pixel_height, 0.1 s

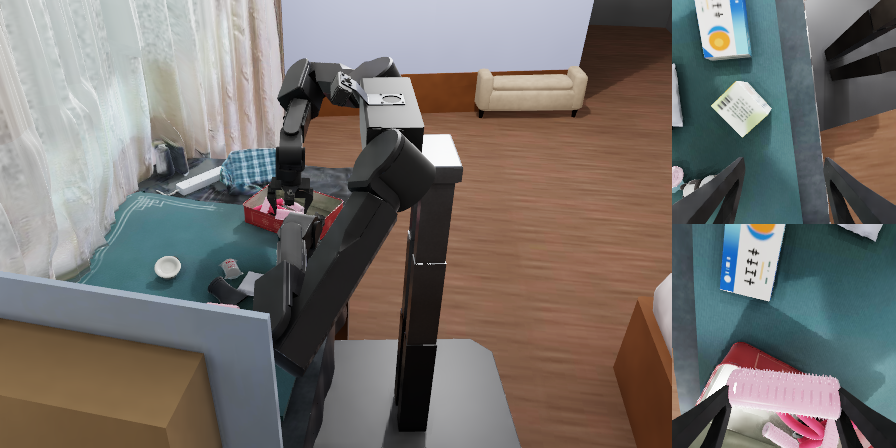R -123 922 1402, -4 100 -8, -100 -4 -3, 73. L -61 918 1132, 7 96 25, 95 1 -30, 61. Base. Camera 1035, 0 56 83, 100 0 0

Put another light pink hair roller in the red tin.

R299202114503500498459 L310275117500500500501 B500500500
